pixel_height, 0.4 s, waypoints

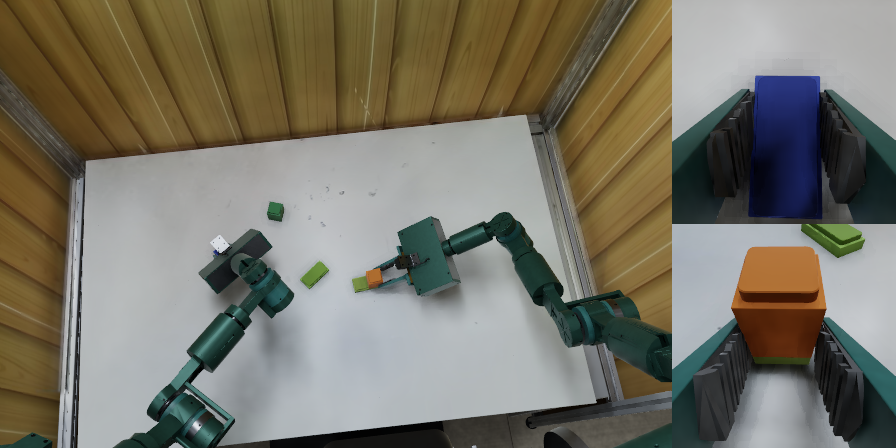R 84 1360 374, -80 56 -22, -26 1 97, 32. L -279 1364 431, -37 85 38, 73 1 68, 32. Camera 1385, -1 94 35, 100 2 0

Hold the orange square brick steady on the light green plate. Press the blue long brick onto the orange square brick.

R383277024500500500468 L224253030500500500468
